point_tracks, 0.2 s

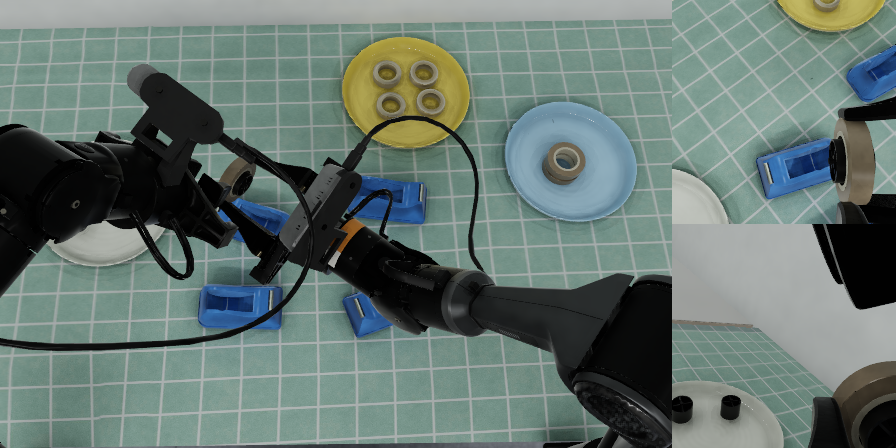R -96 -41 712, -81 -55 20, 56 -83 -1, 50. L -125 -39 644, 30 -11 95, 79 58 -18, 31. Camera 858, 3 -35 -93
0: (337.1, 248.6, 0.688)
1: (225.4, 212.2, 0.712)
2: (262.6, 156.9, 0.711)
10: (129.8, 191.0, 0.531)
11: (224.7, 198.0, 0.640)
12: (184.1, 167.2, 0.649)

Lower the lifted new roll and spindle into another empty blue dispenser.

0: (337.2, 248.6, 0.688)
1: (227.1, 209.8, 0.712)
2: (261.1, 159.4, 0.711)
10: (141.7, 186.5, 0.547)
11: (232.5, 193.8, 0.655)
12: (192.6, 164.8, 0.665)
